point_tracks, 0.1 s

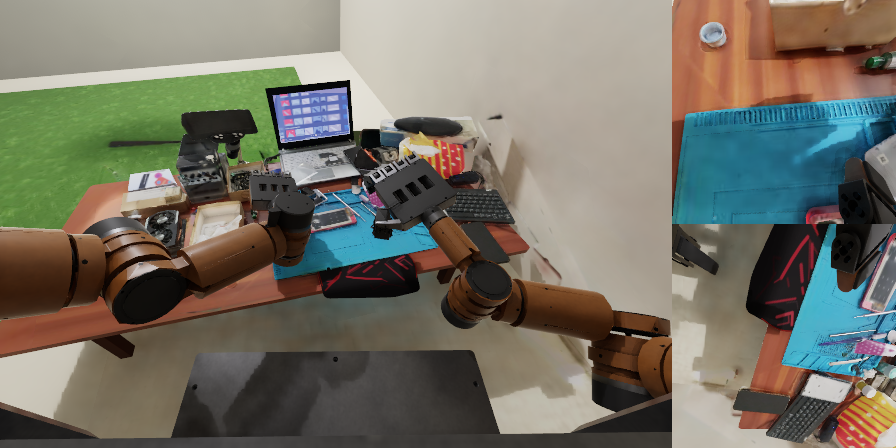R 125 -30 740, -1 48 88, -19 86 -47, 95, tips -94 -63 158, -136 -162 150, -112 -183 149, -37 -90 43, -19 -109 35. L -161 -36 916, -3 66 75, -77 -49 41, 82, tips -94 68 154, -127 153 152, -101 171 150, -37 90 43, -18 109 35. Base. Camera 670, 0 -68 -73
0: (393.4, 183.8, 0.635)
1: (387.3, 193.9, 0.768)
2: (382.4, 231.9, 0.713)
3: (-0.094, -0.063, 0.158)
4: (-0.136, -0.162, 0.150)
5: (-0.112, -0.183, 0.149)
6: (-0.037, -0.090, 0.043)
7: (-0.019, -0.109, 0.035)
10: (280.5, 183.3, 0.826)
11: (273.9, 204.9, 0.937)
12: (296.6, 220.4, 0.895)
13: (-0.094, 0.068, 0.154)
14: (-0.127, 0.153, 0.152)
15: (-0.101, 0.171, 0.150)
16: (-0.037, 0.090, 0.043)
17: (-0.018, 0.109, 0.035)
base: (0.000, 0.000, 0.000)

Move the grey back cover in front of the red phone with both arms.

0: (393.3, 183.8, 0.635)
1: (387.3, 194.0, 0.768)
2: (382.4, 231.9, 0.713)
3: (-0.093, -0.063, 0.158)
4: (-0.135, -0.162, 0.151)
5: (-0.112, -0.184, 0.149)
6: (-0.038, -0.091, 0.042)
10: (280.7, 183.8, 0.827)
11: (274.0, 205.4, 0.938)
12: (296.7, 220.8, 0.896)
14: (-0.127, 0.154, 0.151)
16: (-0.037, 0.091, 0.042)
base: (0.000, 0.000, -0.001)
